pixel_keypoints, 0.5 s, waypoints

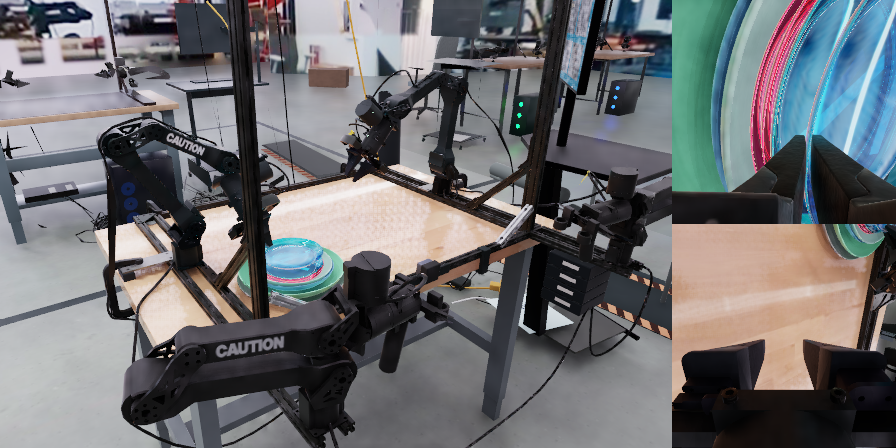R 48 -144 1443, -54 84 -4, -61 -42 -67, 34. L -170 46 1199, 53 84 -12, 57 -46 -68, 3. Camera 611, 0 -91 -41

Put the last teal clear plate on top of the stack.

R537378500522435502509420498 L411462490437522493429530504
